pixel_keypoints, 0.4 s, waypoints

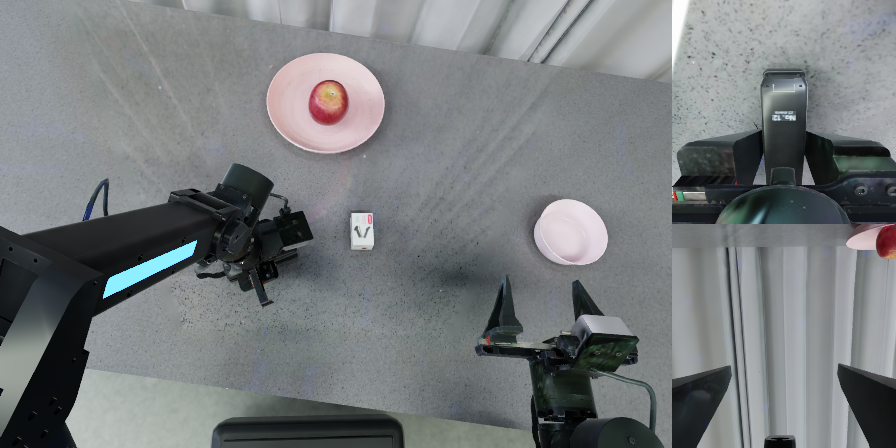R 247 77 503, 6 -88 46, -99 -9 -6, 85. L -127 60 697, 10 25 96, -37 -89 27, 33. Camera 715, 6 -33 -94

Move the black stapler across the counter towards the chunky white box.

R723755500 L410551498433556495436597494
